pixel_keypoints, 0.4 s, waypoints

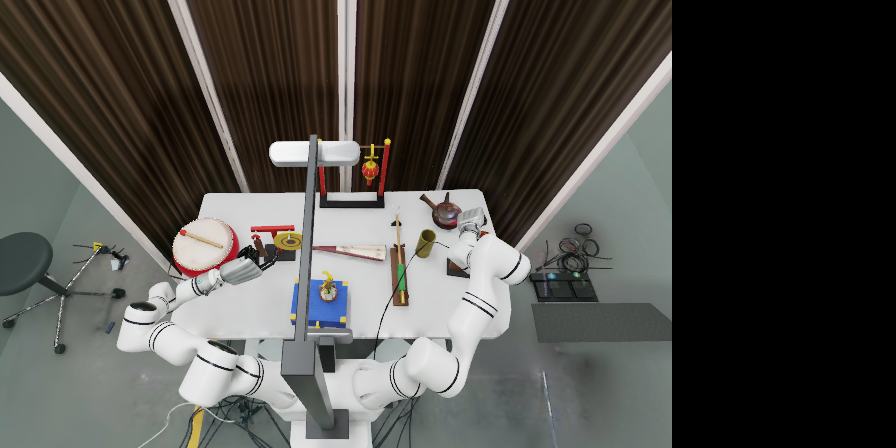R 452 41 1280, 18 59 79, 8 -80 59, 4, tips -7 98 107, -25 106 140, -23 74 84, -38 78 71, -54 82 61. L -223 75 1140, 40 -57 71, 88 3 -47, 90, tips -3 76 137, 9 151 150, 15 79 82, 32 81 74, 49 84 68. Camera 1309, -2 -53 -85

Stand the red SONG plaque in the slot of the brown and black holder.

R637485510633520513632516508t500500500i500500500 L403578500442539498411536502t500500500i500500500
